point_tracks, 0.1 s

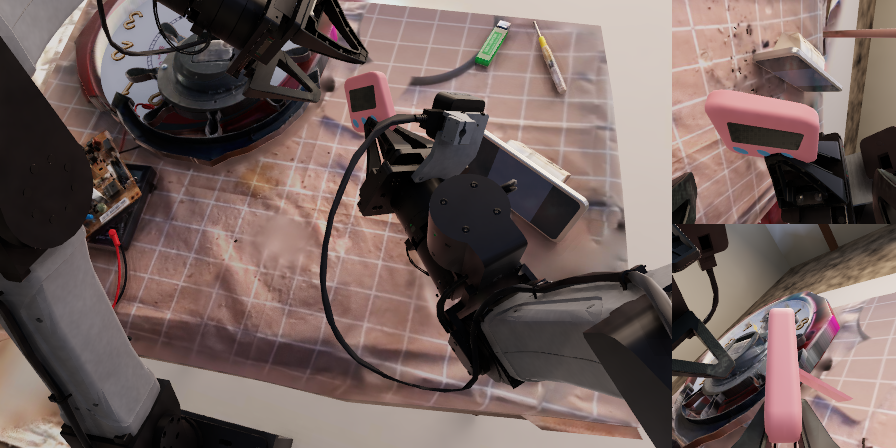R 45 -101 504, -38 -79 48, 85 -10 51, 13. L -7 -155 482, 82 39 43, 52 -18 -83, 88. Camera 549, -12 -42 -90
0: (432.2, 218.2, 0.447)
1: (366.1, 129.6, 0.496)
2: (390.8, 129.5, 0.513)
10: (221.3, 3.0, 0.431)
11: (359.4, 46.2, 0.437)
12: (304.8, 93.8, 0.527)

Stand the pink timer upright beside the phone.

0: (436.4, 218.0, 0.439)
1: (373.6, 124.3, 0.485)
2: (388.8, 124.2, 0.496)
10: (225.5, 2.3, 0.436)
11: (361.9, 44.8, 0.442)
12: (308.3, 91.7, 0.532)
